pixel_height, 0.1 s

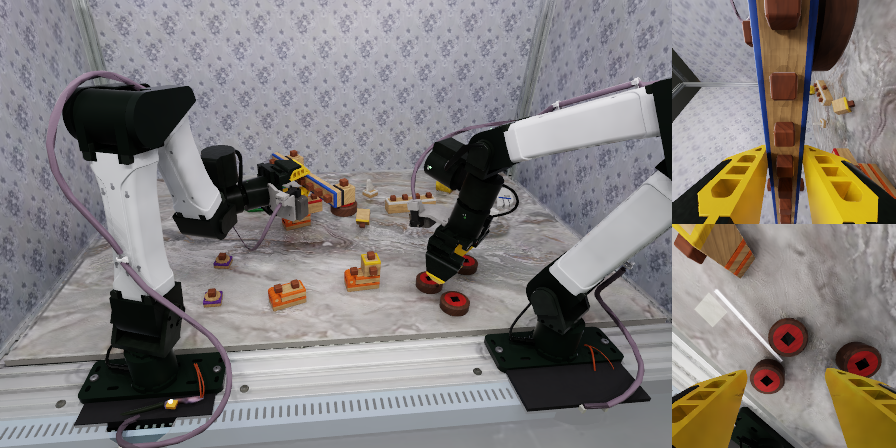R 204 446 621, -19 98 8, 59 5 81, 79. L -64 344 772, 84 0 55, 1 100 -1, 31. Camera 510, 0 50 87, 100 0 0

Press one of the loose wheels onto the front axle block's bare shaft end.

R437267050509494502501 L304180167500500500469
